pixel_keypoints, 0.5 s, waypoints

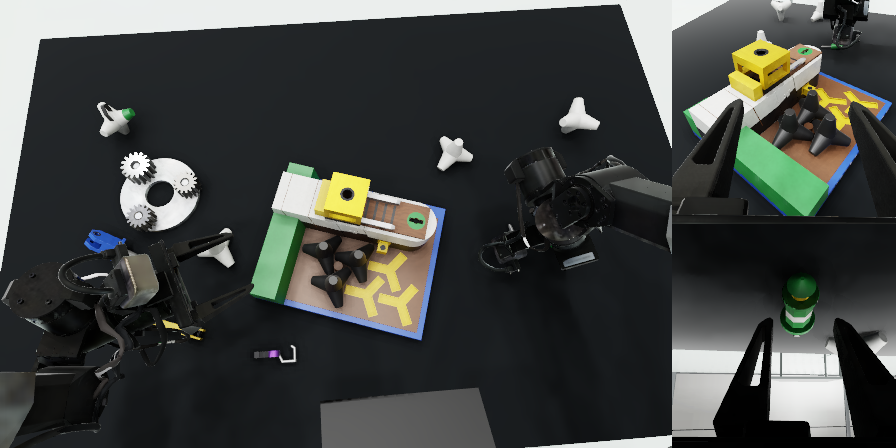R 381 20 673, 53 13 83, -24 -92 30, 34. L -128 49 507, 89 -39 22, 44 87 -25, 63. Camera 677, 0 -30 -95

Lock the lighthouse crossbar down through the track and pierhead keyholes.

R725508520734531523729515508 L301621500411607499384514501
